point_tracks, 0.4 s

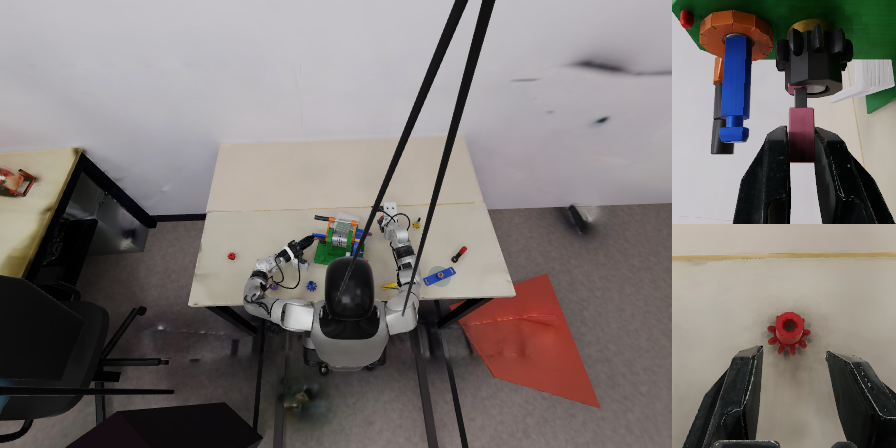R 202 -16 1230, -2 -27 96, 100 -4 1, 33. L -89 55 1138, 80 -52 29, 0 49 87, 11. Camera 1119, -1 -49 -87
0: (390.8, 228.4, 1.115)
1: (378.8, 220.2, 1.230)
2: (391.6, 219.8, 1.231)
10: (285.8, 256.0, 1.103)
11: (312.9, 240.3, 1.152)
12: (312.3, 236.6, 1.124)

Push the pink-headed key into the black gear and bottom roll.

0: (390.8, 228.4, 1.115)
1: (378.8, 220.3, 1.230)
2: (391.6, 219.8, 1.231)
10: (288.1, 256.3, 1.102)
11: (315.0, 239.9, 1.146)
12: (314.7, 237.6, 1.128)
